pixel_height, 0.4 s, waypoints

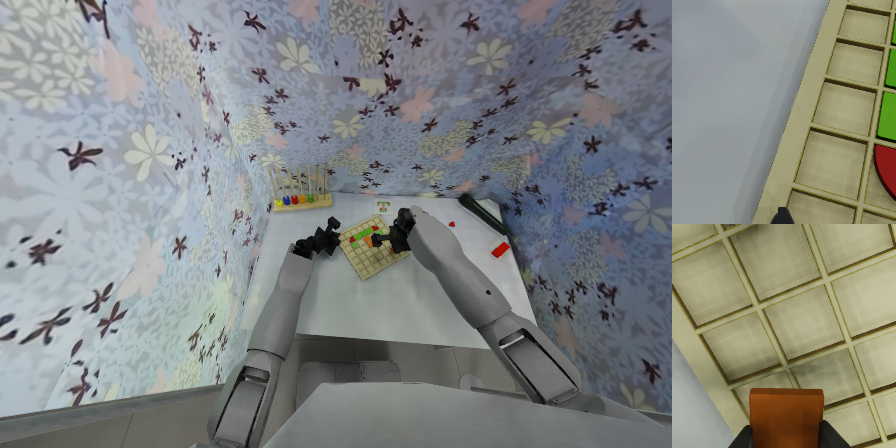R 228 778 378, 1 100 -1, -11 1 99, 23. L 8 805 452, 58 55 60, 71 1 -70, 0. Base. Camera 824, 0 85 53, 100 0 0

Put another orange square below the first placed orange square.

R385250038500479501493 L337238009497499502500 B500500500
